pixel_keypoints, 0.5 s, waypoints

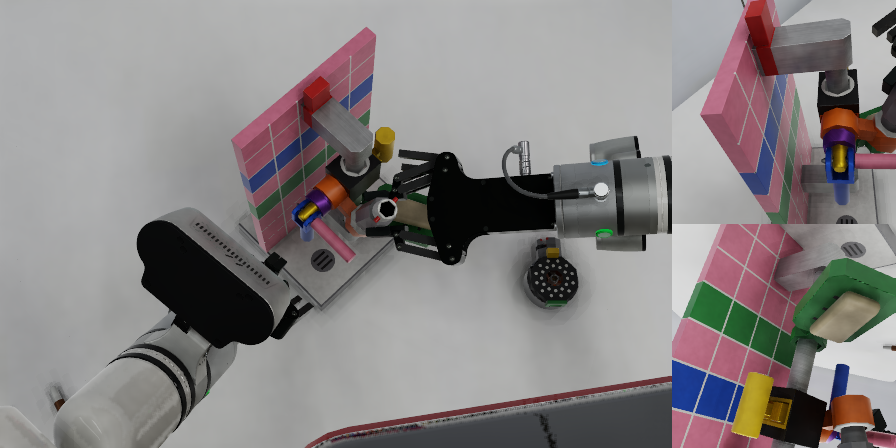R 39 -8 658, -95 6 30, 4 99 -10, 22. L -55 37 691, 30 -32 90, 79 61 -4, 0. Camera 831, 0 -36 -93

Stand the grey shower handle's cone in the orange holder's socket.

R693471508545468506546504510 L376655500
